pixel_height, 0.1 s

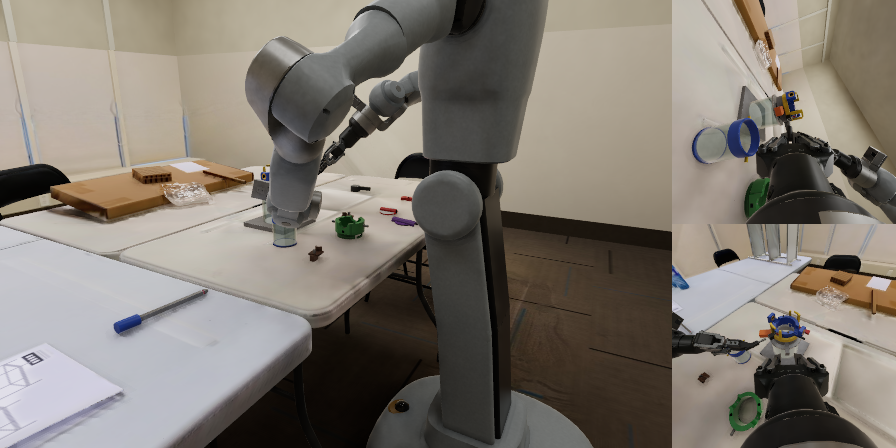R -65 223 1227, -70 71 -3, -3 0 100, 31. L -104 241 1124, -6 13 99, 22 -97 14, 14. Camera 371, 0 29 96, 100 0 0

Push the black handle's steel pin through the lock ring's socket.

R313174148500500500501 L297188129499498501486
